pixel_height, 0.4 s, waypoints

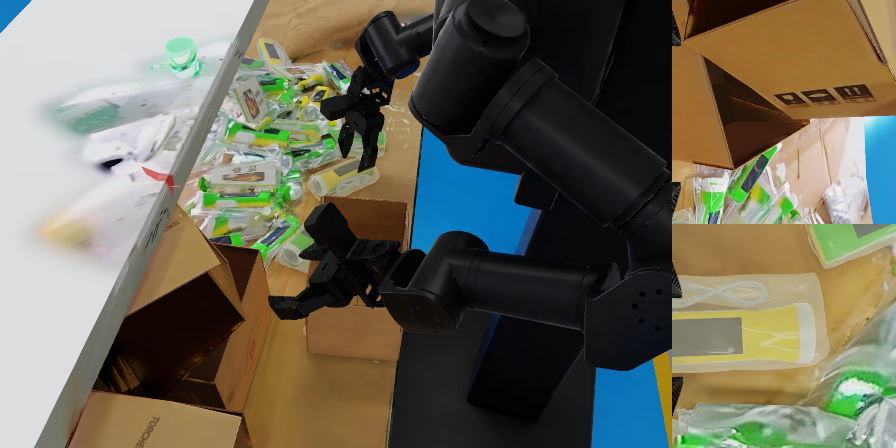R 42 1042 1084, -18 98 -11, -55 -1 83, 61. L -97 826 584, -72 58 39, 47 0 88, 95. Camera 1082, 0 76 65, 100 0 0

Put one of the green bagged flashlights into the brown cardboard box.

R351170022500498500499 L279278256500500500500
